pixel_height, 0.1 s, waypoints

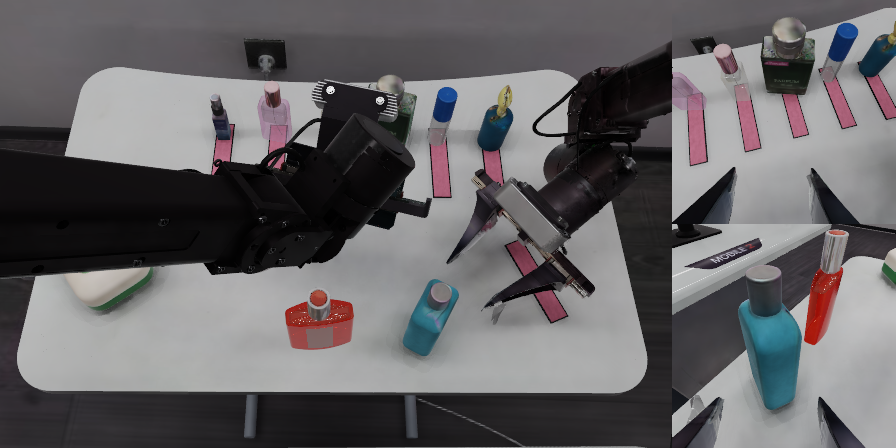R 154 610 248, -76 35 -55, -59 -1 81, 59. L 21 552 344, 20 68 71, 96 -1 -26, 45. Camera 691, 1 89 45, 100 -1 0

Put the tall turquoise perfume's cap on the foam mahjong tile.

R475278081500500500501 L366200157503498500501
